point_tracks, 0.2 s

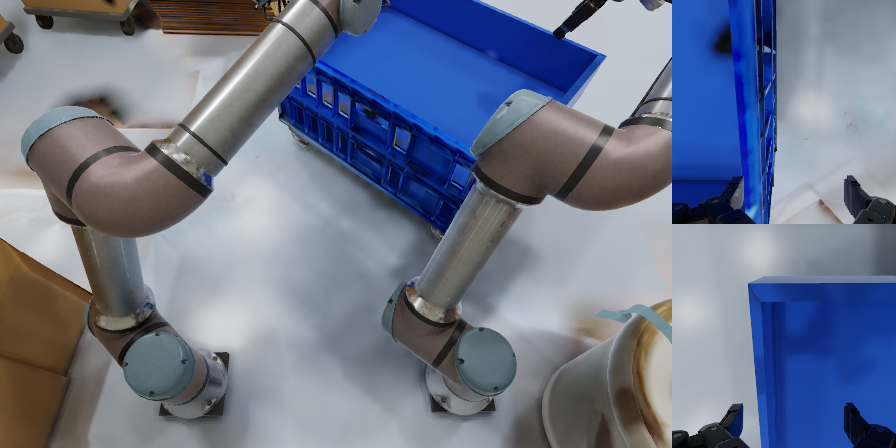R 512 -442 908, -27 23 94, -67 65 -35, 88. L -81 -374 884, -21 29 93, -66 66 -36, 88. Camera 1012, -2 -49 -87
0: (613.7, -15.9, 0.796)
1: (576.1, 14.9, 0.927)
2: (553.5, 38.1, 0.889)
10: (307.0, 8.8, 0.772)
11: (281.3, 64.9, 0.865)
12: (315.7, 39.9, 0.903)

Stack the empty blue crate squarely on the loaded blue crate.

0: (613.4, -15.4, 0.796)
1: (575.6, 15.5, 0.927)
2: (553.2, 38.6, 0.889)
10: (307.2, 8.8, 0.770)
11: (281.4, 65.0, 0.863)
12: (315.8, 40.1, 0.901)
